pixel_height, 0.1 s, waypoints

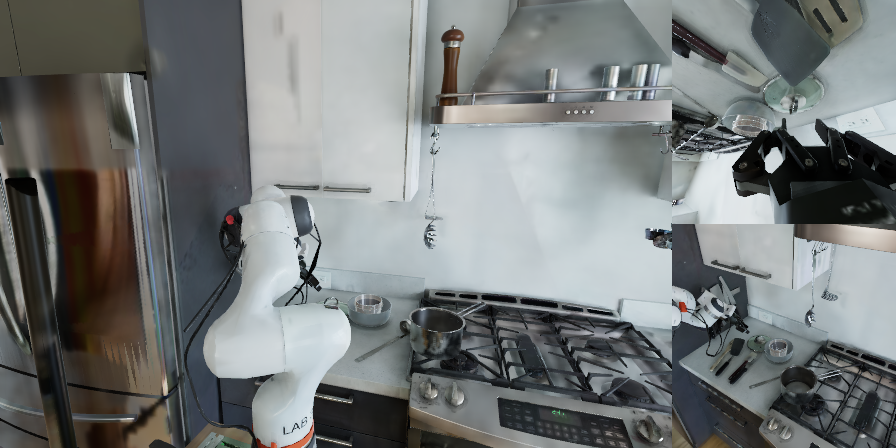R -84 583 1384, 53 78 34, -54 1 84, 56. Camera 713, 0 23 97, 100 0 0

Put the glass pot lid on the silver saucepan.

R324291098501499500499
